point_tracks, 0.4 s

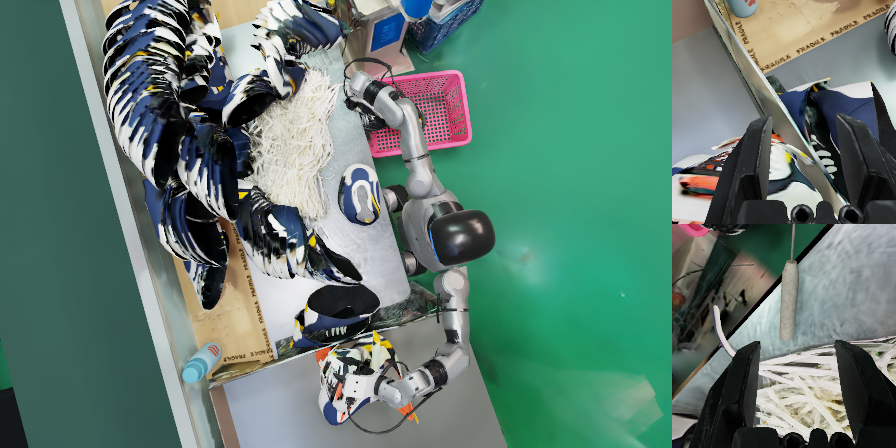R 57 -387 1268, -8 -1 100, -53 85 -3, 43. L 7 368 1034, -80 -15 58, 22 -98 5, 37. Camera 1322, 0 -4 -100
0: (359.1, 89.3, 1.148)
1: (359.3, 93.1, 1.268)
2: (348.7, 109.8, 1.267)
10: (379.0, 384.7, 0.964)
11: (341.0, 356.1, 1.035)
12: (336.2, 378.1, 1.032)

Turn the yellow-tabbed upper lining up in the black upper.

0: (359.1, 89.3, 1.148)
1: (359.4, 92.9, 1.268)
2: (348.6, 110.0, 1.267)
10: (378.4, 348.6, 1.010)
11: (338.7, 334.6, 1.079)
12: (336.3, 353.3, 1.064)
